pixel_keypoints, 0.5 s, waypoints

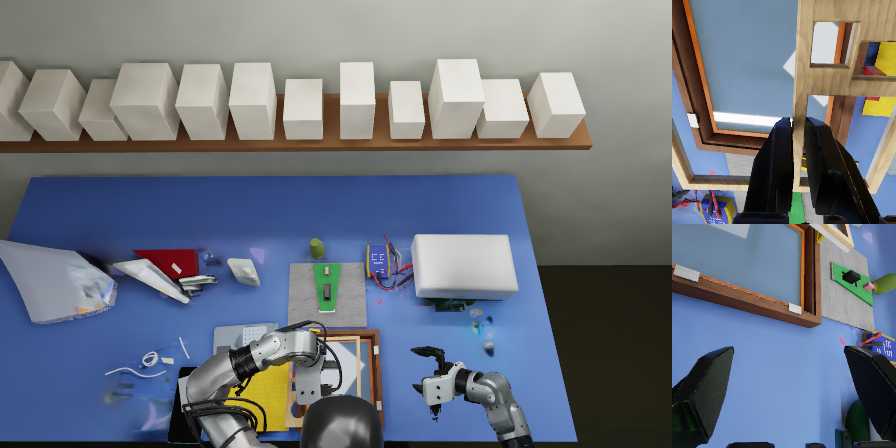R 177 316 952, -71 0 70, -5 -100 -5, 74. L -40 314 955, 14 51 85, -99 6 13, 8. Camera 1095, -1 -46 -89

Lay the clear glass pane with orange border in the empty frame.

R636728531577744486588678539 L497687553494706548503707551
